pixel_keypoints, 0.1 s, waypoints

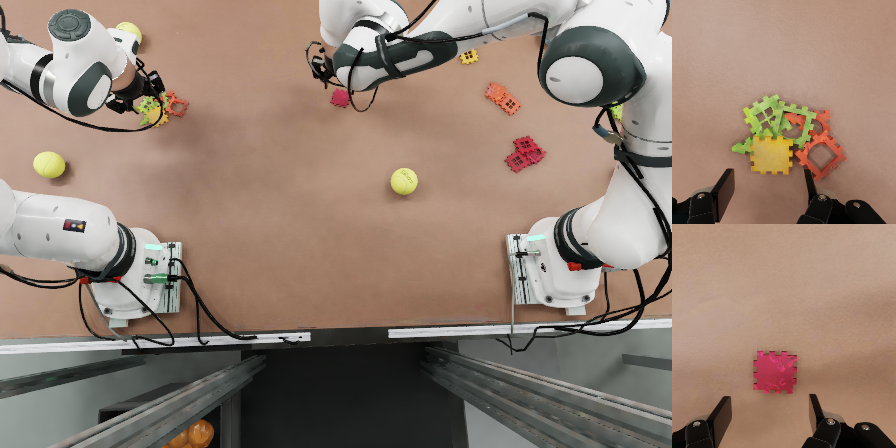R 11 -358 1092, 0 23 97, 97 23 -6, 68. L -487 -308 1069, -7 11 99, 86 -50 11, 61. Camera 1052, 0 -22 -97

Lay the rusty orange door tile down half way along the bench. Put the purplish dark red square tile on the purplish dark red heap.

R504257500487292500521304501 L292291499325312499299332500
